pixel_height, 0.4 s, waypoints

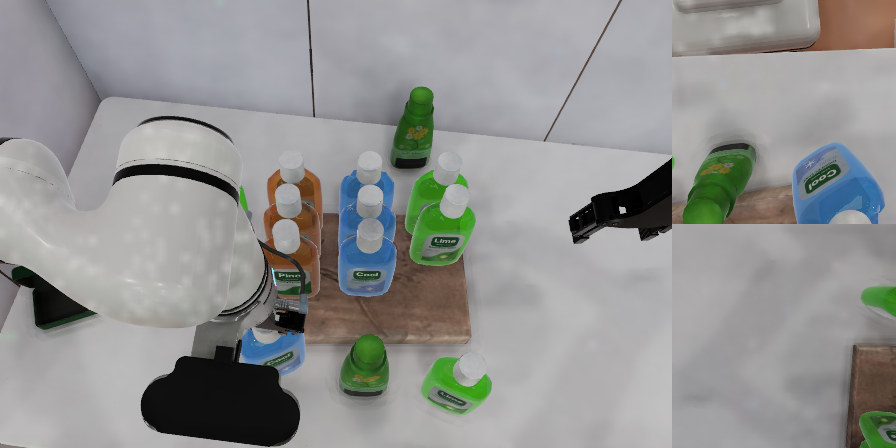R 257 448 238, -1 98 17, -100 0 -5, 56. L -71 543 181, 1 99 16, -99 -1 16, 30. Camera 764, 0 88 48, 100 0 0

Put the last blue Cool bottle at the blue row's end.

R616230315500500500500 L339262246501533499470
